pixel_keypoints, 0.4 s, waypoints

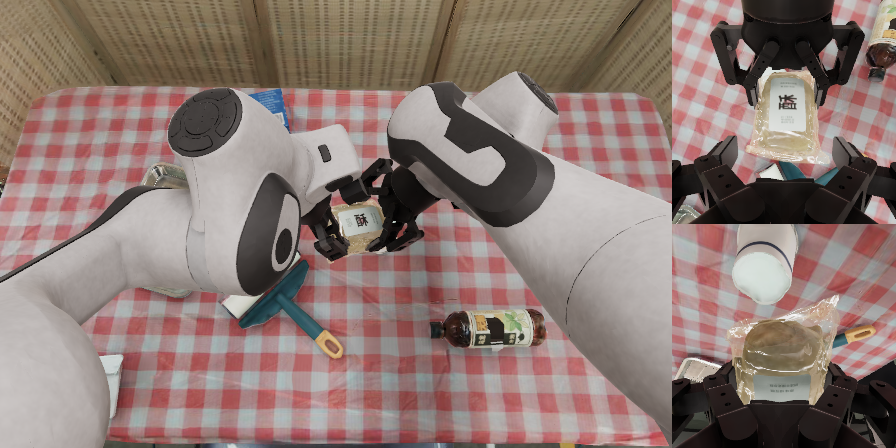R 46 0 758, -57 46 68, 33 88 -33, 69. L -6 -10 684, 31 23 92, 32 89 -33, 85. Camera 860, 1 -35 -94

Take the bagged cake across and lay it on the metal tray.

R578444500520466499538535501 L467470546512545538489455536
